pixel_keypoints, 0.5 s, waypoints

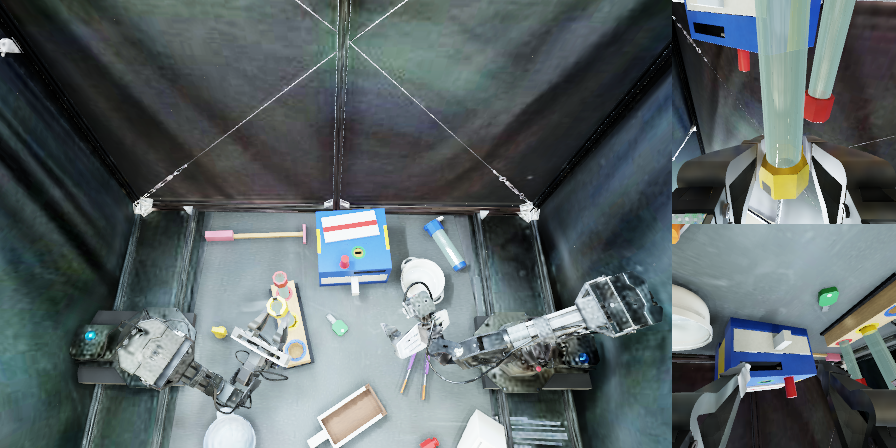R 146 232 1094, -52 -20 83, -81 43 -40, 61. L -137 210 1080, 45 -86 25, -88 -39 27, 31. Camera 1228, 2 -44 -90

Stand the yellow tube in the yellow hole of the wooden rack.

R593671500 L423697500445626501452632510
